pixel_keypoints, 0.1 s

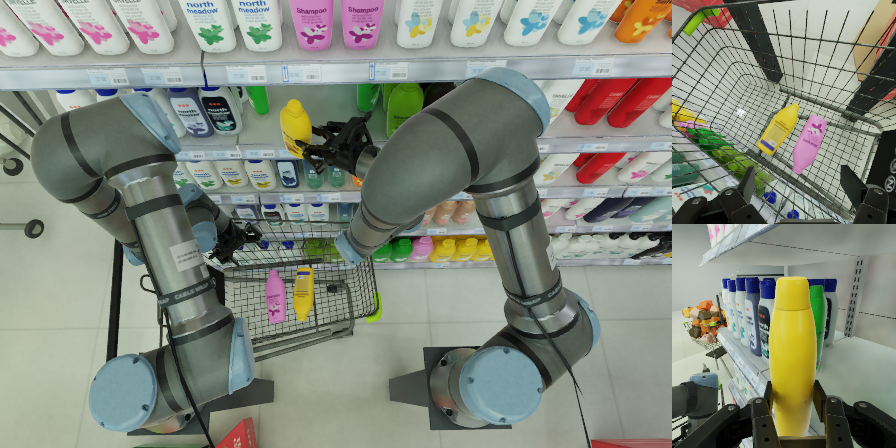R -71 -204 984, -79 -41 45, 57 -77 30, 44. L -271 101 1338, 39 57 72, -81 58 -3, 87. Camera 948, -1 -37 -93

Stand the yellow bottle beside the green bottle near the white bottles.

R507380511462363515468352504 L396520517402565518432536516
